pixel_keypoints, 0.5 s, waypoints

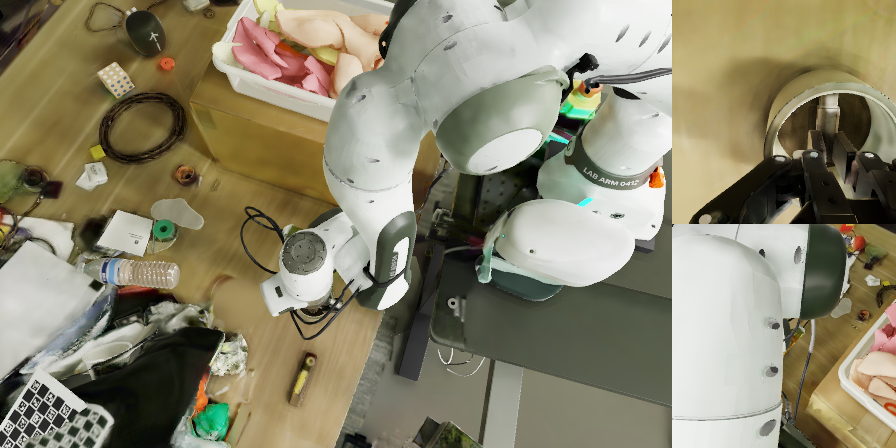R -49 176 1021, 1 39 92, 94 30 -14, 14. Camera 1033, 0 -39 -92

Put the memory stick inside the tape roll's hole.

R474600500472619499482623501
